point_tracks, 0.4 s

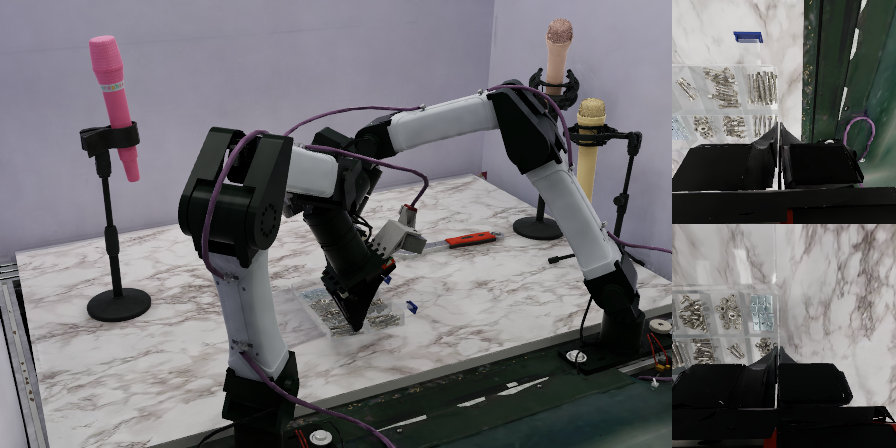R -5 81 1354, -46 88 10, -37 -30 88, 2. L 35 145 1172, 44 78 45, 36 30 -88, 2. Camera 671, 0 -92 -39
0: (365.1, 209.6, 1.342)
1: (335.4, 272.7, 1.344)
2: (330.7, 268.3, 1.364)
10: (323.3, 260.3, 1.118)
11: (361.9, 323.6, 1.162)
12: (356.2, 317.6, 1.181)

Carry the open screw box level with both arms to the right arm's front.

0: (402.2, 190.3, 1.362)
1: (367.7, 249.7, 1.368)
2: (363.3, 245.4, 1.385)
10: (362.3, 244.1, 1.145)
11: (395.9, 305.8, 1.194)
12: (390.4, 300.1, 1.211)
